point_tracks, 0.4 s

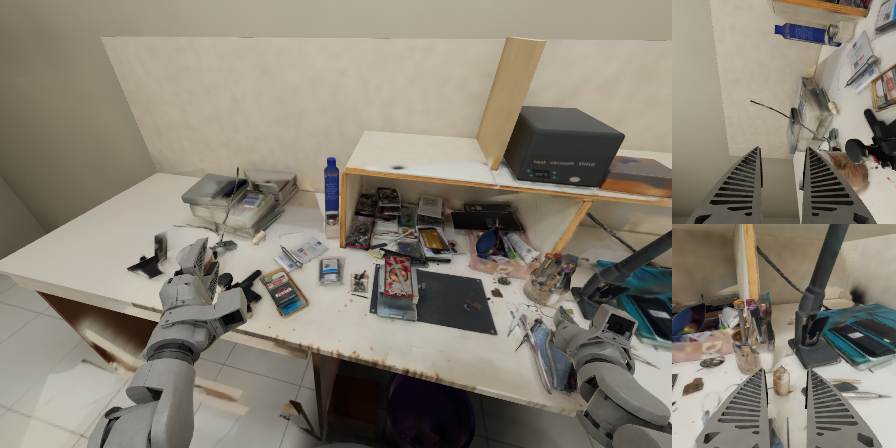R 577 225 650, 55 -10 83, 80 35 -49, 54. L -277 67 588, -20 -50 84, 12 84 53, 58. Base. Camera 633, 0 -81 -59
0: (587.6, 340.7, 0.551)
1: (558.2, 310.0, 0.668)
2: (596.3, 326.1, 0.632)
10: (194.8, 295.0, 0.487)
11: (214.6, 268.4, 0.608)
12: (201.4, 240.5, 0.567)
base: (0.000, 0.000, 0.000)

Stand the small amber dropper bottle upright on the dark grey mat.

0: (583.1, 339.1, 0.571)
1: (555.1, 309.5, 0.689)
2: (592.5, 325.3, 0.652)
10: (194.8, 295.0, 0.487)
11: (214.7, 268.6, 0.609)
12: (201.2, 240.2, 0.567)
